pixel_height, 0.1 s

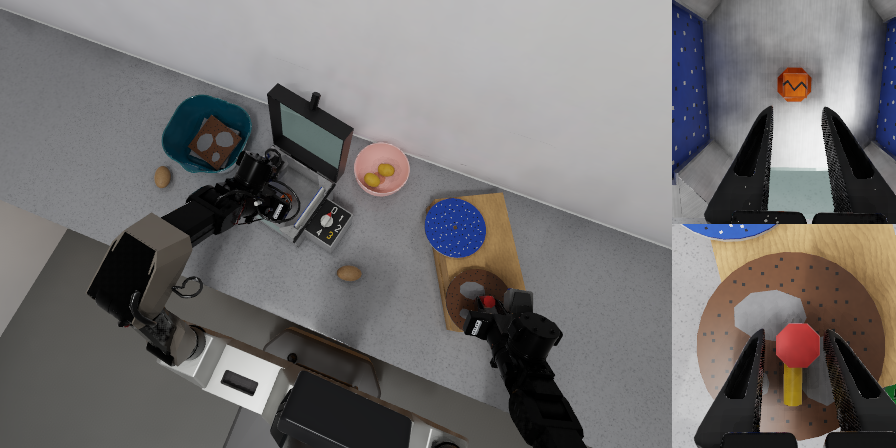R 325 743 11, 10 75 65, 99 0 -15, 39. L -142 782 262, 27 88 40, 83 0 -56, 32. Camera 907, 0 97 24, 100 0 0

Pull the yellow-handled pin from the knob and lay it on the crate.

R493308190498500500501 L278197125500500500499
